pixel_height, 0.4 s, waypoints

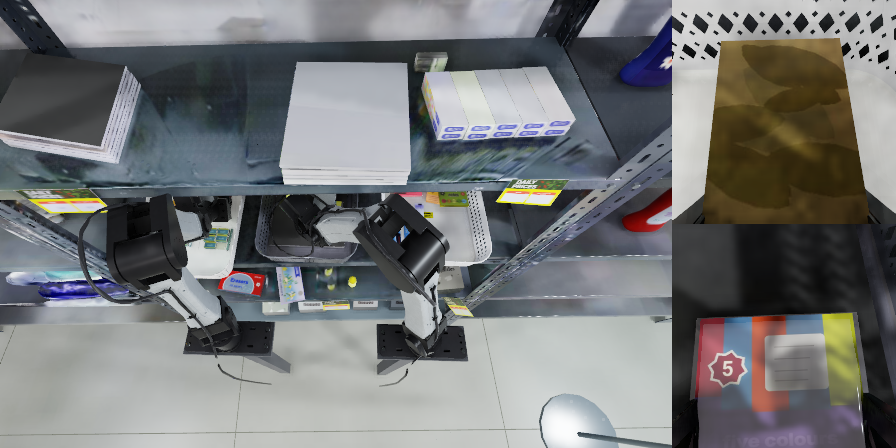R -42 836 459, 9 77 64, 99 -1 -13, 77. L -353 844 512, 2 68 73, 100 0 -2, 52. Camera 1241, -1 89 46, 100 2 0

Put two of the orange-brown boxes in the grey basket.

R326214405500501500459 L220201397500501499459
